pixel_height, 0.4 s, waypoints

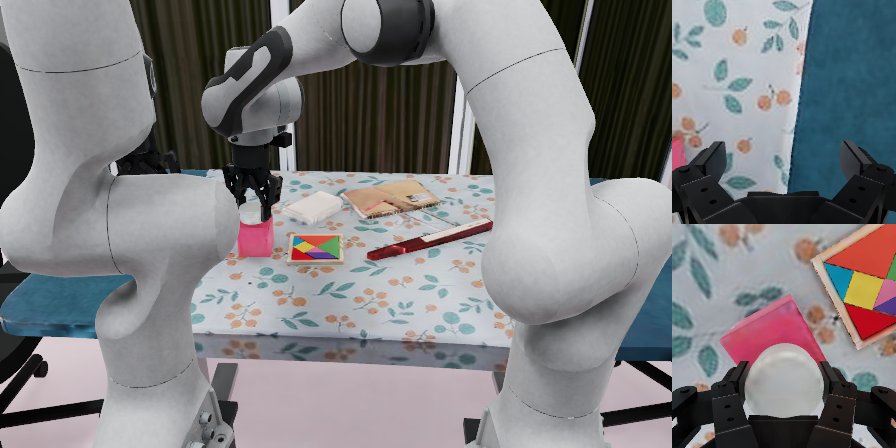R -175 542 1053, -3 100 -3, 86 1 -51, 51. L -370 483 984, 0 100 0, -100 0 0, 85. Camera 643, 0 48 88, 100 1 0

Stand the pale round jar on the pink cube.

R253208101503502497460 L146200160500500500501
